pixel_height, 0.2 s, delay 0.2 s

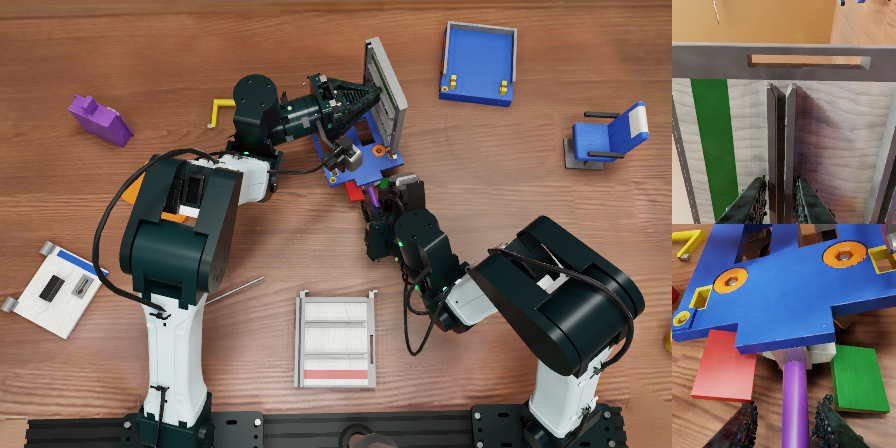R 64 871 333, -41 48 77, 91 26 32, 25. L 56 733 454, 94 -1 33, 1 100 1, 11. Camera 899, 0 95 33, 100 0 0

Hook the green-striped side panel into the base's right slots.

R375206028500499500475 L374096163499500500489
